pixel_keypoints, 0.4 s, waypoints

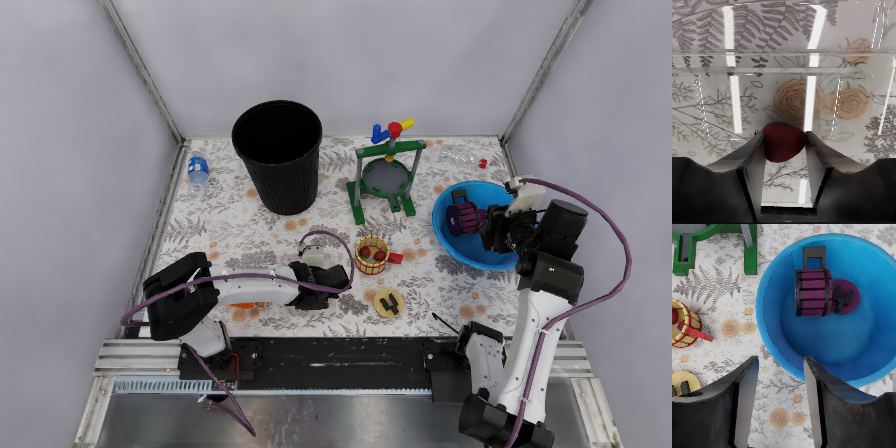R 339 6 792, -14 -46 87, 99 -15 8, 39. L -64 203 971, -3 7 100, 100 -4 3, 31. Camera 961, -1 -51 -86

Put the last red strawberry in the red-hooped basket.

R685548500639507500667501500 L491609433500596442483596443
